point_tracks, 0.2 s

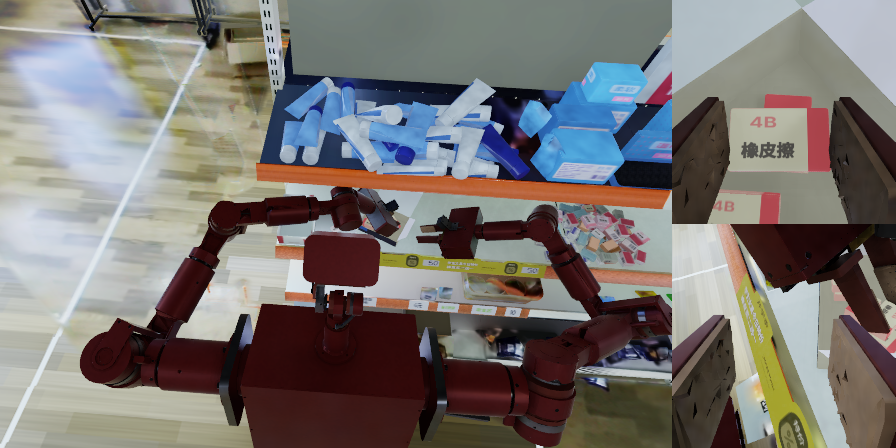R 237 28 1055, -81 6 58, 38 -70 60, 31. L 172 -14 1193, 56 22 80, 40 78 -49, 32. Camera 1029, 2 -55 -83
0: (468.5, 232.2, 0.985)
1: (421.4, 241.1, 1.040)
2: (426.0, 227.6, 1.070)
10: (373.6, 209.7, 1.097)
11: (396.5, 226.1, 1.180)
12: (388.5, 212.9, 1.206)

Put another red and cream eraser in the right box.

0: (468.5, 232.3, 0.985)
1: (421.4, 240.8, 1.040)
2: (425.9, 227.9, 1.069)
10: (373.9, 210.0, 1.103)
11: (397.2, 229.3, 1.182)
12: (387.5, 212.8, 1.215)
